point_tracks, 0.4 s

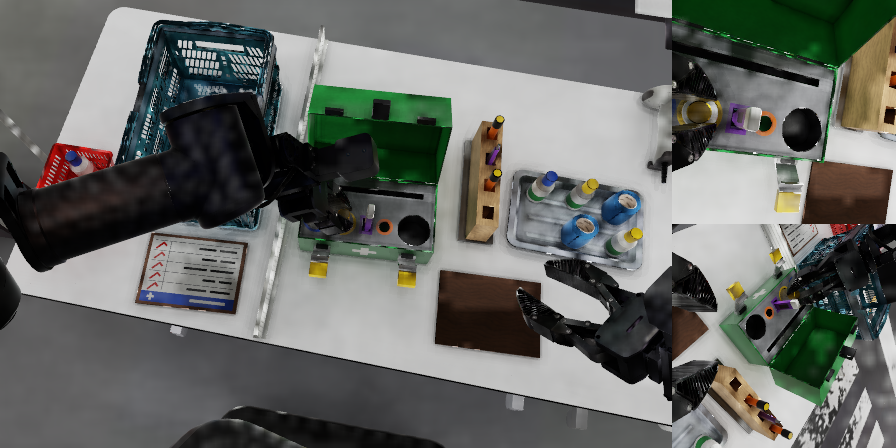R 262 79 705, -52 -36 78, 75 -62 22, 44. L 10 -13 872, 42 28 86, 6 94 -34, 20. Camera 913, 0 -33 -94
0: (627.2, 333.0, 0.612)
1: (523.2, 301.7, 0.698)
2: (556.6, 269.4, 0.712)
10: (306.8, 190.9, 0.769)
11: (343.2, 227.7, 0.866)
12: (341.5, 204.3, 0.879)

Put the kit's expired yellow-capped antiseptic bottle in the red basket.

0: (627.2, 333.0, 0.612)
1: (523.1, 301.8, 0.698)
2: (556.9, 269.2, 0.712)
10: (305.4, 184.2, 0.746)
11: (342.6, 219.2, 0.844)
12: (341.4, 202.5, 0.854)
